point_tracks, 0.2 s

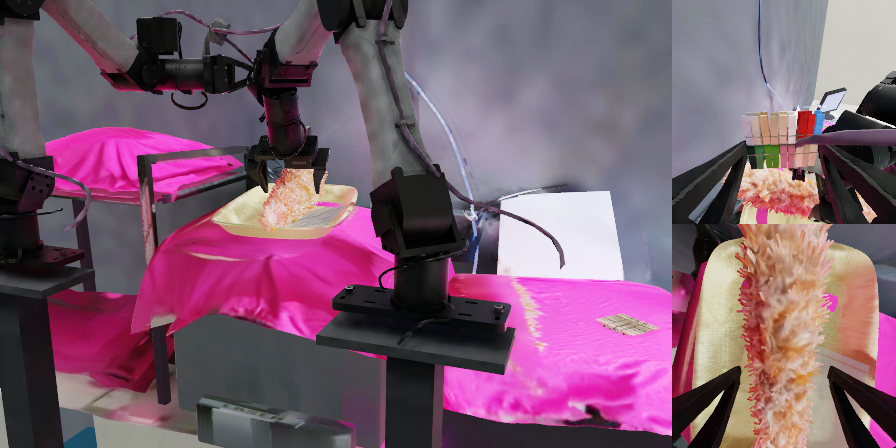R -81 -68 1155, 6 77 63, 99 2 -11, 89. L -147 -276 1176, 100 -1 2, 2 22 -98, 72. Camera 591, 0 -97 -23
0: (284.4, 129.2, 1.079)
1: (261.9, 186.1, 1.161)
2: (321.3, 186.8, 1.149)
10: (190.9, 74.6, 1.173)
11: (253.8, 74.2, 1.131)
12: (258.7, 74.8, 1.221)

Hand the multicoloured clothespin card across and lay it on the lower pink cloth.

0: (287.8, 104.2, 1.064)
1: (263.3, 163.4, 1.146)
2: (323.8, 165.3, 1.134)
10: (190.9, 74.5, 1.173)
11: (254.0, 74.2, 1.134)
12: (258.6, 74.7, 1.218)
